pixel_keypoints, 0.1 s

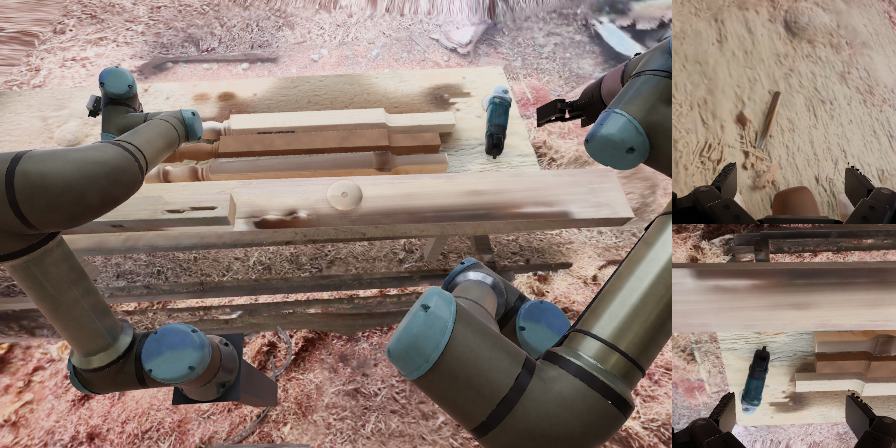R 457 -208 782, -2 2 100, -100 3 -2, 88. L -611 -259 1147, -38 19 91, 19 -94 27, 88. Camera 1017, -2 -48 -88

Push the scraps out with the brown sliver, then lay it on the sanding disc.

L293363546304368544286409536
